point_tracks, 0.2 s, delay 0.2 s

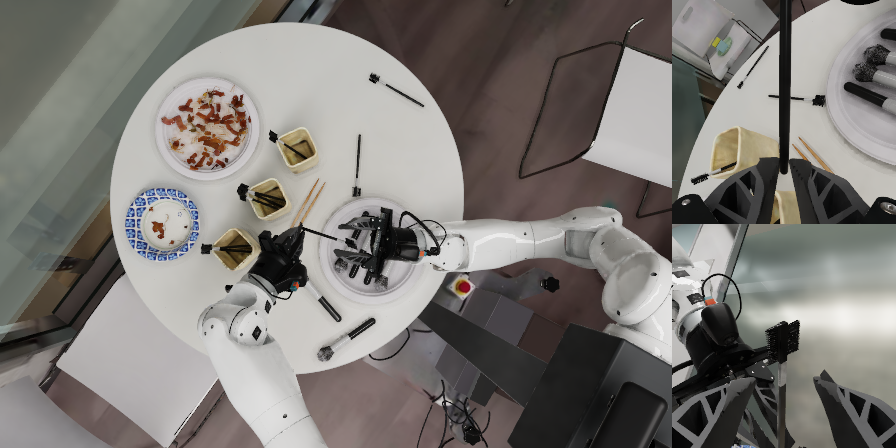R 10 30 864, -87 -9 -48, 18 -97 -14, 39. L -74 15 923, 40 -65 65, 28 76 58, 5. Camera 1112, 0 -6 -100
0: (390.6, 243.7, 0.921)
1: (338.4, 253.8, 0.868)
2: (343.7, 224.8, 0.859)
10: (272.8, 272.0, 0.845)
11: (303.0, 235.6, 0.930)
12: (299.0, 226.6, 0.915)

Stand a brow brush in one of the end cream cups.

0: (388.6, 243.7, 0.920)
1: (338.0, 244.3, 0.865)
2: (339.8, 234.5, 0.862)
10: (273.0, 272.0, 0.846)
11: (302.7, 234.4, 0.929)
12: (299.5, 227.3, 0.917)
